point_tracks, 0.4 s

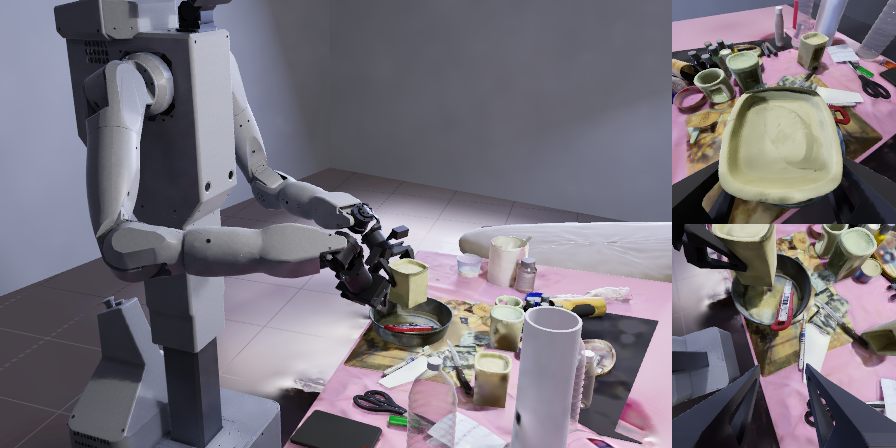R 88 184 1622, 38 61 70, 76 23 -61, 55. L 177 143 1837, 54 75 -38, -75 22 -63, 83. Base. Camera 895, 0 -94 -34
0: (355.2, 275.0, 1.538)
1: (361.4, 299.2, 1.644)
2: (387.0, 308.9, 1.599)
10: (378.0, 243.7, 1.883)
11: (390.1, 284.1, 1.805)
12: (417.2, 273.6, 1.869)
base: (0.000, 0.000, 0.000)

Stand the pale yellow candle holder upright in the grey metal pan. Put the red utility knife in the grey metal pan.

0: (354.0, 275.3, 1.539)
1: (360.1, 299.2, 1.647)
2: (386.0, 309.0, 1.601)
10: (375.0, 257.1, 1.868)
11: (392.8, 296.1, 1.803)
12: (409.1, 289.5, 1.842)
